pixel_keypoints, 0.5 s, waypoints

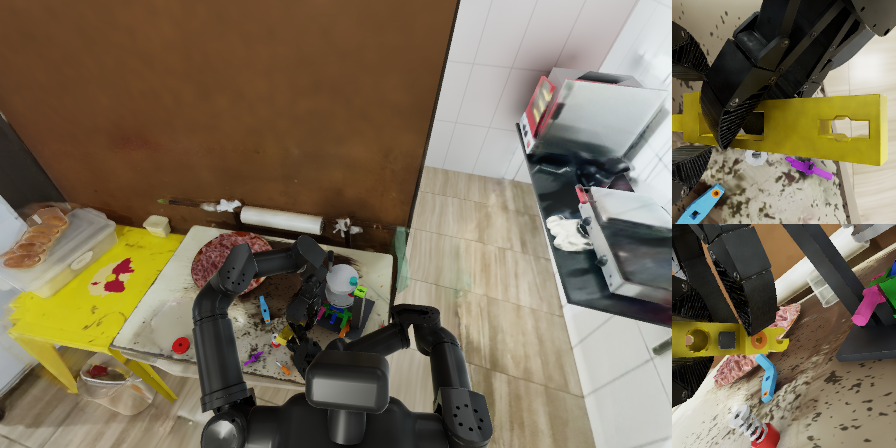R -156 361 1097, -51 -35 78, -43 89 12, 26. L -135 348 1130, -30 75 59, -88 -45 12, 55. Camera 1207, 2 -68 -73

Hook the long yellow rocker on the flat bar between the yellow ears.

R470691500456653502454660499 L452542415452575440475576427
